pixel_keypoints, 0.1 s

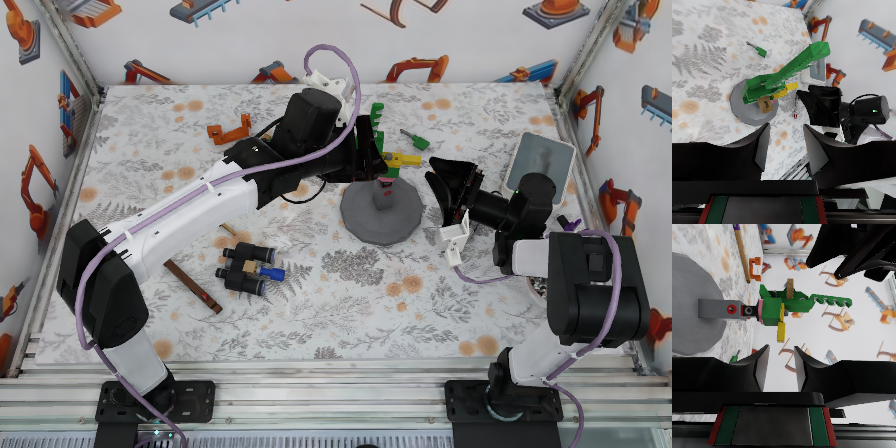R 177 -95 937, -90 -36 23, -2 -50 -87, 40. L 54 -101 866, 61 -25 75, 79 4 -62, 52. Camera 948, 1 -50 -87

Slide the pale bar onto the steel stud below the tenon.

R663455497596445508603400496 L472430528530411530502412520
